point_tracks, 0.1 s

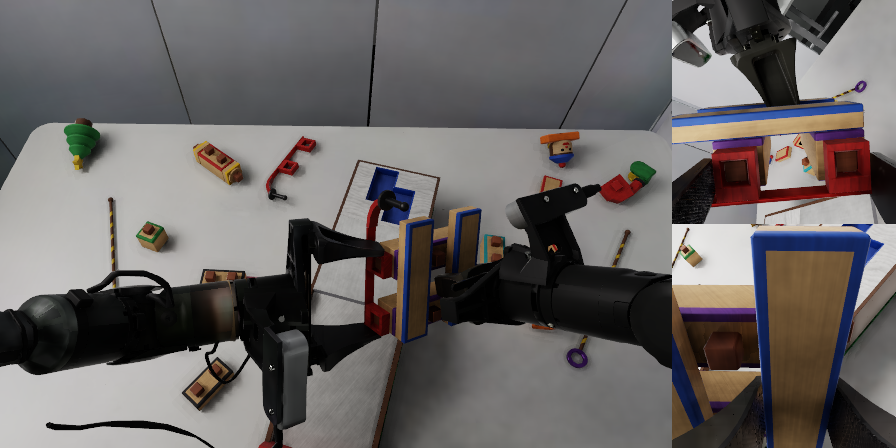R 132 60 528, -50 -1 86, 85 -17 49, 31. L 33 70 503, 95 -9 29, -1 95 31, 88. Camera 665, 0 -58 -81
0: (558.6, 295.0, 0.424)
1: (441.1, 285.4, 0.516)
2: (475.6, 274.8, 0.541)
10: (250.4, 308.3, 0.468)
11: (366.4, 338.2, 0.520)
12: (369.3, 242.9, 0.486)

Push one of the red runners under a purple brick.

0: (553.4, 296.0, 0.408)
1: (431.6, 284.3, 0.495)
2: (456.8, 275.9, 0.517)
10: (261.2, 302.3, 0.479)
11: (372.4, 326.0, 0.532)
12: (375.8, 244.7, 0.504)
